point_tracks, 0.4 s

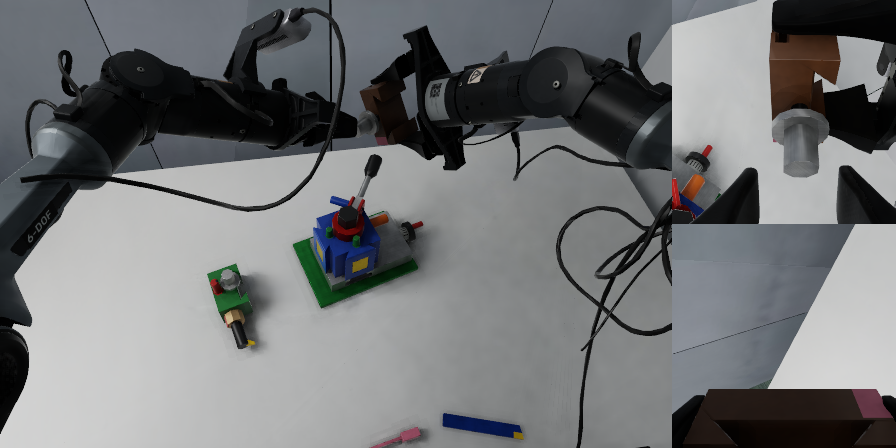R 73 -147 590, -59 -11 80, 36 85 38, 72. L 0 -113 542, 81 0 59, 59 9 -80, 36. Camera 710, 0 -55 -83
0: (472.5, 97.3, 0.494)
1: (382.5, 72.1, 0.572)
2: (405.1, 141.3, 0.607)
10: (240.3, 112.4, 0.471)
11: (351.0, 125.0, 0.520)
12: (322.6, 128.7, 0.564)

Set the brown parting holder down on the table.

0: (472.5, 97.3, 0.494)
1: (387.6, 88.1, 0.580)
2: (400.2, 126.9, 0.599)
10: (259.8, 113.0, 0.481)
11: (364.7, 124.8, 0.532)
12: (339.0, 127.5, 0.572)
